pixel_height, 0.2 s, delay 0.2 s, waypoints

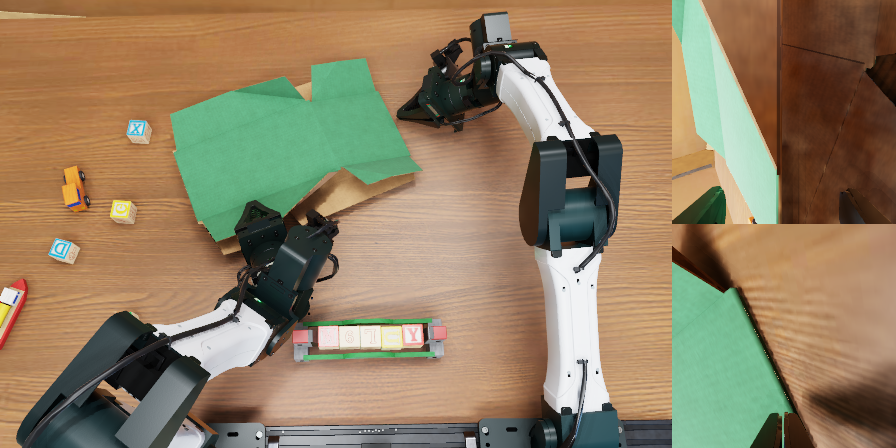R 106 861 500, -77 64 7, 61 76 -22, 0. L -131 806 288, -31 48 82, 17 88 -45, 46. Camera 882, -1 94 33, 100 1 0

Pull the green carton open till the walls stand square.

R403115020500500499500 L257218077500500500499
